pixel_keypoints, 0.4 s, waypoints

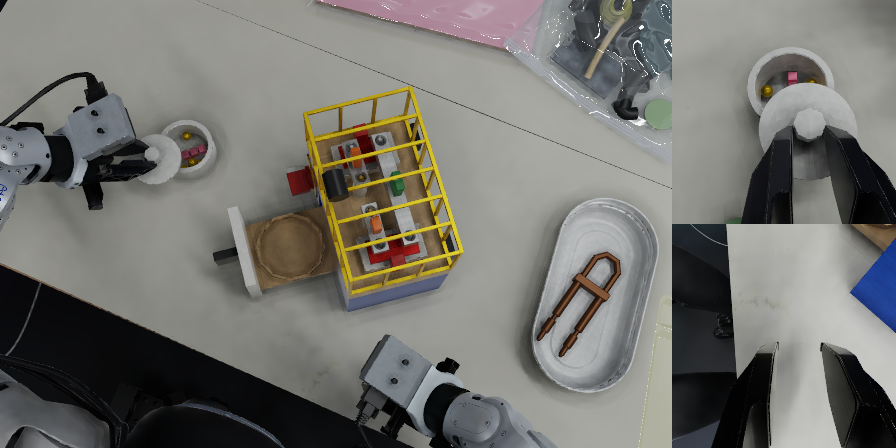R 43 161 865, -57 -14 81, 52 -83 22, 24. L -217 -75 927, 66 -6 75, 37 90 -25, 17. Camera 940, 0 -26 -97

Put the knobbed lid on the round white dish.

R618782500529756499552697501 L215399498315410501309387496
